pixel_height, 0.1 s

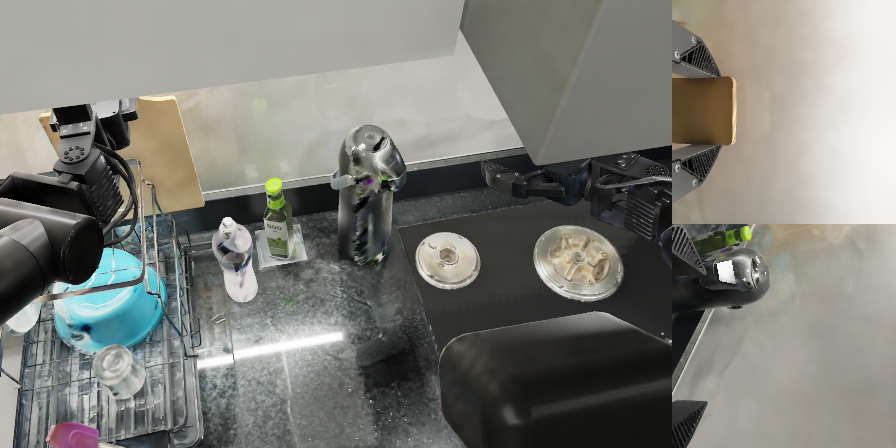R 252 714 649, -63 35 69, 74 0 67, 102. L -343 592 686, -21 14 97, 98 1 22, 60. Camera 1068, 0 82 57, 100 0 0

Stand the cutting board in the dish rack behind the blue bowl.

R496146354500500500501 L062073480500498500460
